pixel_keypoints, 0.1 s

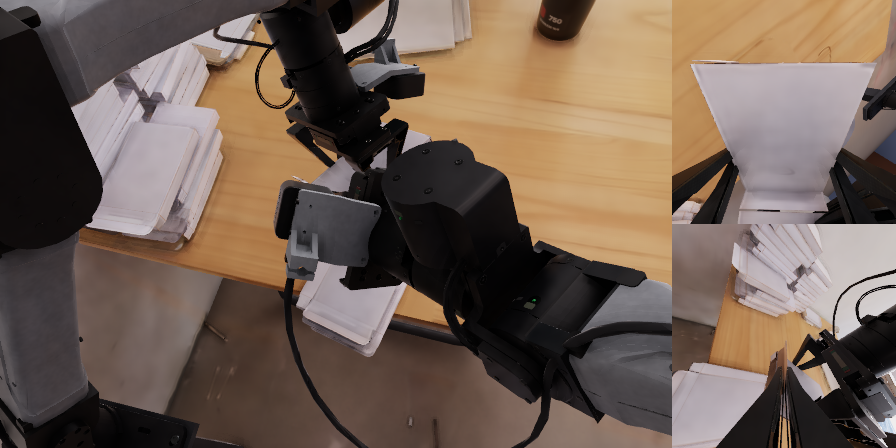R -5 -22 467, -57 -34 74, 21 -94 -27, 6. L 28 -58 530, 36 70 62, 57 37 -74, 86. Camera 558, -10 -46 -88

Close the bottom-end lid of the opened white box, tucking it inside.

R578546504495488506495459501 L484280499555443503499405497
